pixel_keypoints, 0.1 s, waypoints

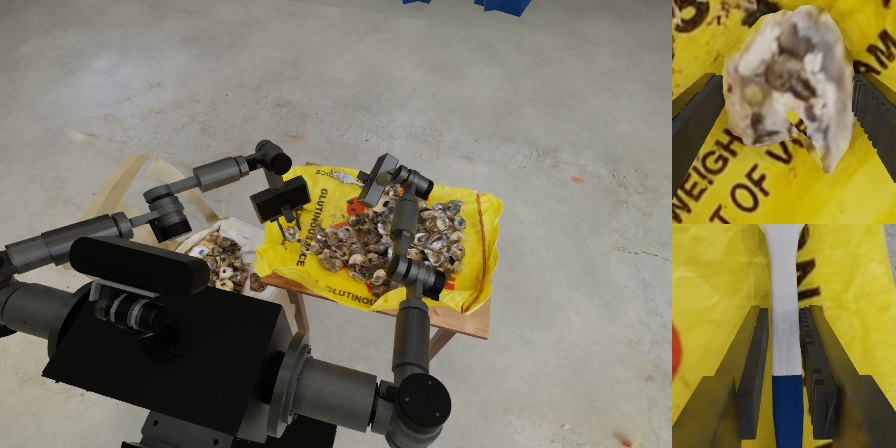R 93 -131 1296, -24 -1 97, 45 -89 10, 13. L -140 20 1199, 13 68 72, -88 41 -23, 48. Camera 1069, 0 -52 -85

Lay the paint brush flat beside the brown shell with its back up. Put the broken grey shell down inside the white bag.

R539437501526446502528439501 L448469502453512505459508497
